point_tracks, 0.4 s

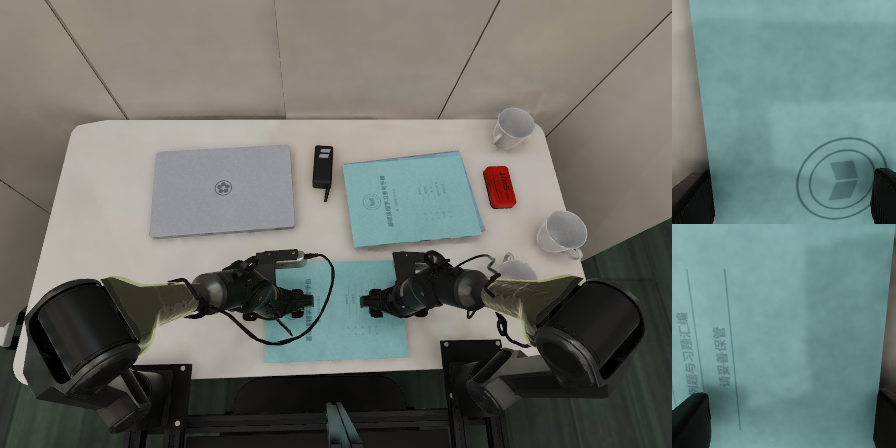R 113 176 851, -21 37 90, 98 4 21, 67. L -115 177 837, 11 37 92, 99 -8 -8, 68. Camera 864, 5 -38 -92
0: (411.5, 295.7, 0.742)
1: (370.0, 307.7, 0.841)
2: (409.0, 307.5, 0.860)
10: (265.2, 297.7, 0.726)
11: (301.5, 307.9, 0.833)
12: (260.0, 310.4, 0.841)

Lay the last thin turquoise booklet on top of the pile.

0: (410.4, 292.0, 0.730)
1: (367.6, 303.5, 0.829)
2: (406.8, 303.6, 0.849)
10: (269.1, 294.8, 0.712)
11: (306.9, 304.2, 0.819)
12: (265.0, 306.9, 0.828)
